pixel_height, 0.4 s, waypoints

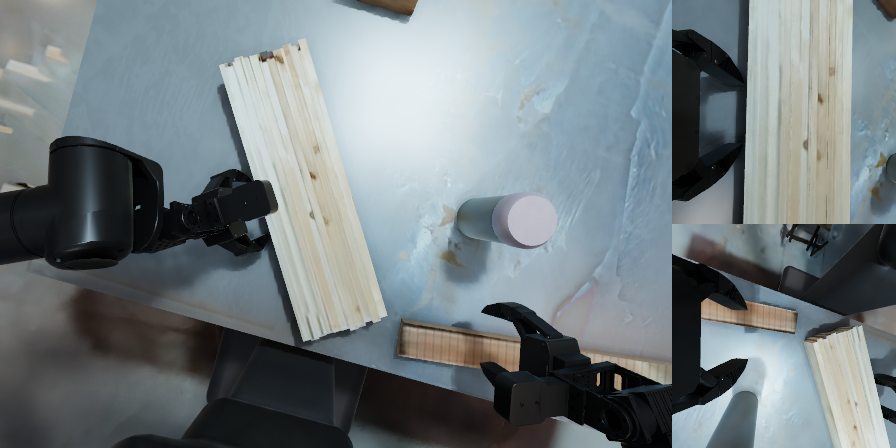R 254 592 -205, -32 95 1, 2 -1 100, 82. L -135 690 4, 33 94 10, 29 0 -96, 94. Camera 688, 2 100 -3, 100 -2 0

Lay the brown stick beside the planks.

R547366087500512502508 L259209000
